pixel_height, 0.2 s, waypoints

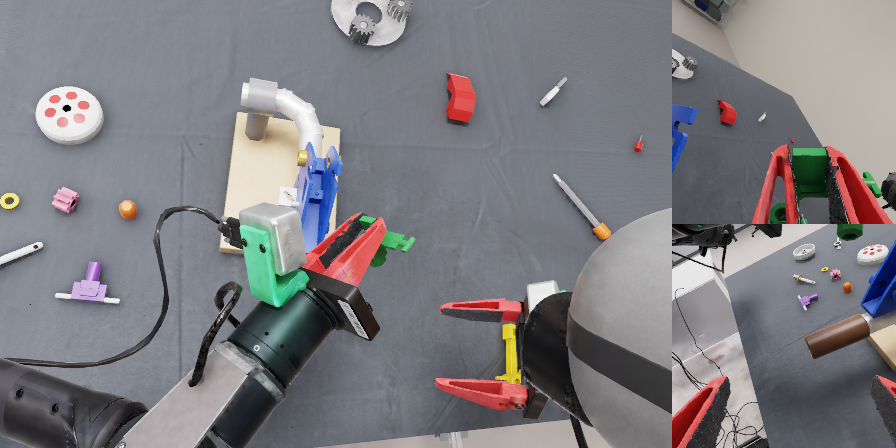R 228 463 50, -92 37 14, 27 33 91, 73. L 121 392 137, 62 5 79, 56 -73 -39, 16. Camera 700, 22 92 33, 97 -24 0

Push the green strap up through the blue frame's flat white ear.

R452348237500500500501 L385222321502496491484
